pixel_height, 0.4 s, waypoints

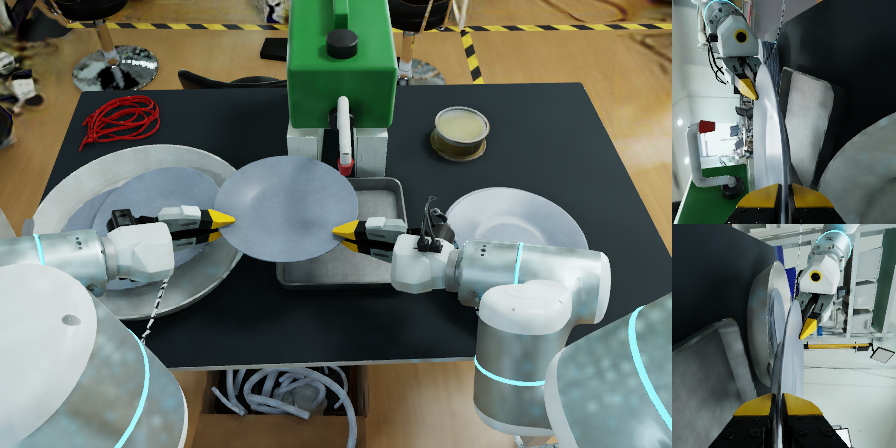R 15 735 575, -92 24 31, -21 -97 12, 3. L -172 732 594, 84 32 43, -29 95 -14, 4. Camera 845, 1 78 63, 100 -1 0

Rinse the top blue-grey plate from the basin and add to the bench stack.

R358232110501505502497 L245224112500500499496
